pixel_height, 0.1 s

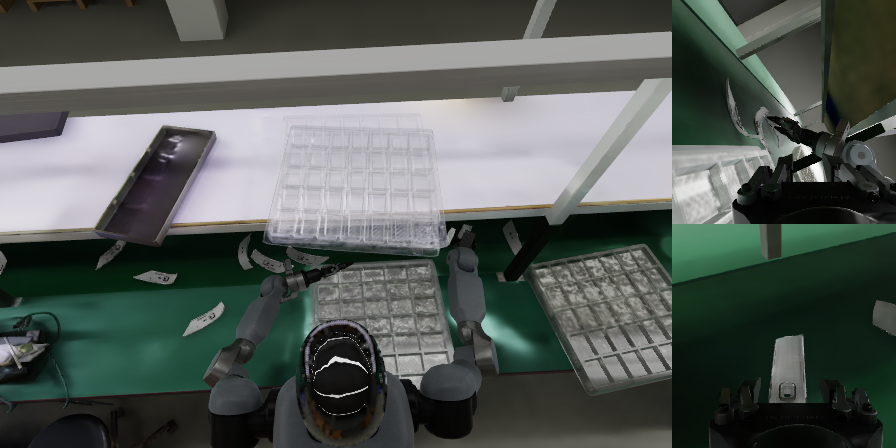R 505 1378 868, 32 63 71, 91 0 -42, 61. L 28 1282 698, 94 0 35, 14 -91 -38, 31. Camera 1429, -2 83 56, 100 2 0

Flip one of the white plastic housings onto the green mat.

R464235041497503501499 L350264147500500500499
